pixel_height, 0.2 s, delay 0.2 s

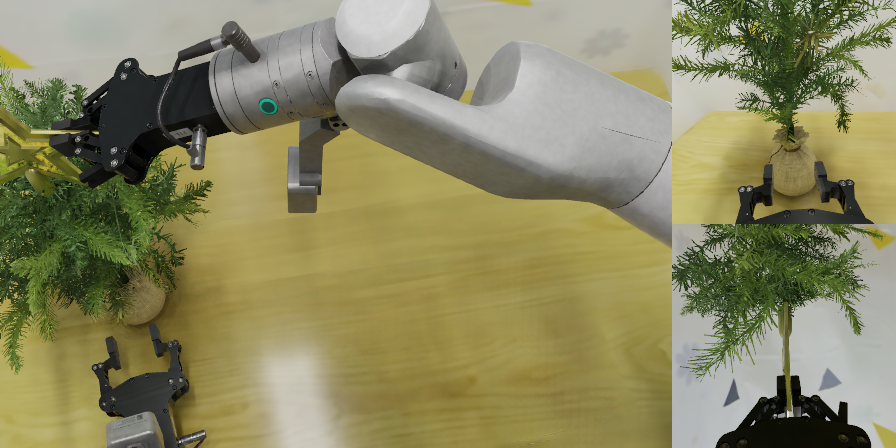R -193 486 291, -91 41 0, 0 0 -100, 5. L -216 809 225, -31 5 95, 95 0 31, 39. Camera 893, 0 91 42, 100 0 0

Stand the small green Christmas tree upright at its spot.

R078148393500500500495 L135346085500500500501
